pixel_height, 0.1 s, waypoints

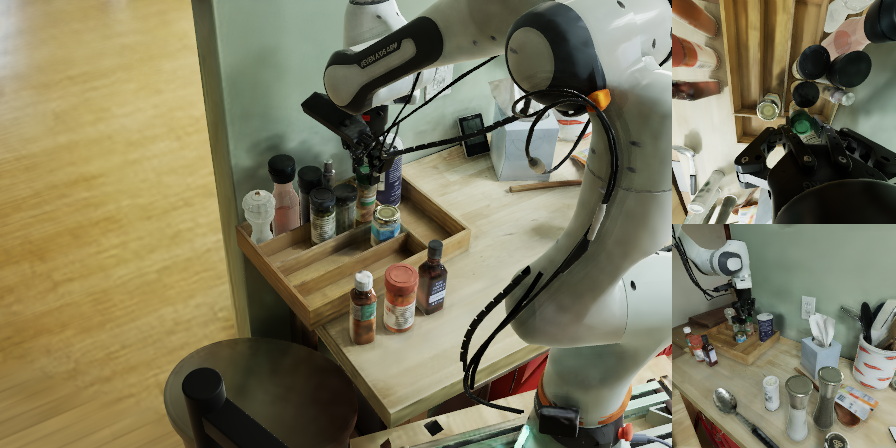R 50 845 1114, 0 100 0, -62 0 78, 44. Camera 984, 0 66 75, 100 1 0

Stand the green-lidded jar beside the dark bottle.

R368145204500502500460
